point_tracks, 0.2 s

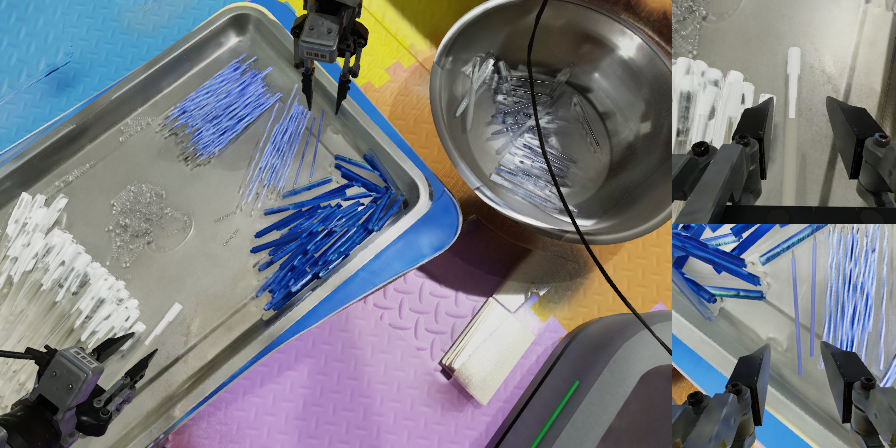R -16 -159 749, -9 70 71, -99 -17 3, 35. L -234 146 666, 36 -35 86, 83 54 -13, 34. Camera 734, 1 -25 -97
0: (331.8, 19.5, 0.663)
1: (344.1, 108.5, 0.748)
2: (303.8, 101.9, 0.750)
10: (59.4, 411.6, 0.562)
11: (157.0, 360.0, 0.662)
12: (121.4, 334.1, 0.669)

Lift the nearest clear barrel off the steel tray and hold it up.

0: (330.5, 23.0, 0.666)
1: (334.5, 109.8, 0.751)
2: (311.7, 106.2, 0.752)
10: (59.5, 410.6, 0.567)
11: (151.1, 355.9, 0.668)
12: (127.8, 338.4, 0.673)
